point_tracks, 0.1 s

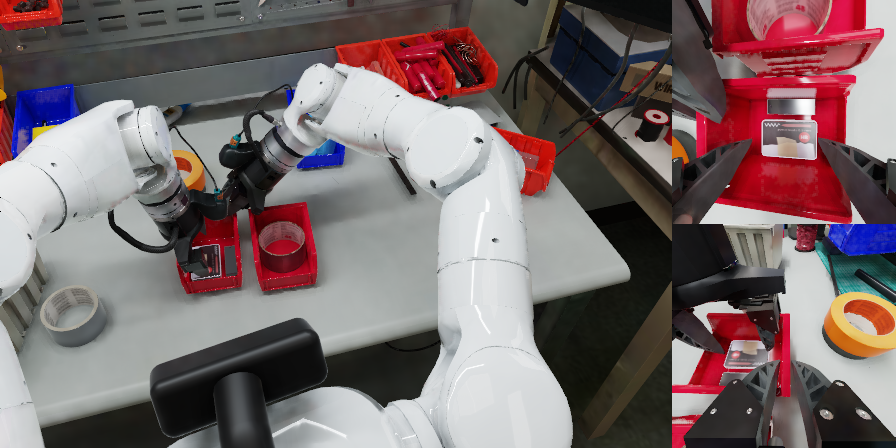R -206 -26 1047, -68 58 45, -18 -73 66, 12. L -233 51 1025, 15 53 84, 18 82 -55, 77. Camera 828, 0 -68 -74
0: (261.5, 166.9, 0.992)
1: (220.2, 215.6, 1.036)
2: (219.3, 202.7, 1.058)
10: (176.7, 216.2, 0.925)
11: (203.8, 277.6, 0.999)
12: (200.9, 230.6, 1.052)

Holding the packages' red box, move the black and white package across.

0: (261.9, 166.9, 0.992)
1: (220.5, 213.2, 1.040)
2: (219.9, 205.2, 1.054)
10: (178.3, 221.2, 0.933)
11: (205.1, 282.0, 1.007)
12: (202.2, 235.2, 1.060)
